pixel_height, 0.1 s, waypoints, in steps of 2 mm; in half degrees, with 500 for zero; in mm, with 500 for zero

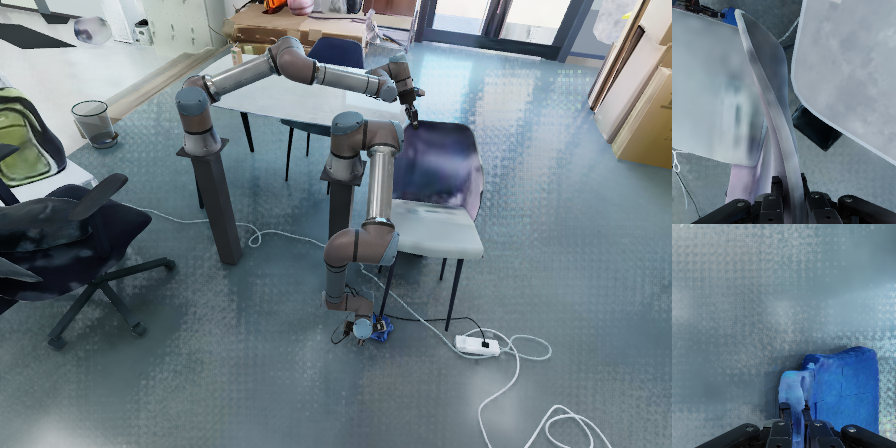R 196 1598 881, 14 89 44, 27 -46 84, 9. L 400 874 1530, 37 86 -36, -6 41 91, 14. Camera 1634, 3 71 71, 100 -4 0

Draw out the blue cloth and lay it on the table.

R363338021498500501491 L415127380500500500486
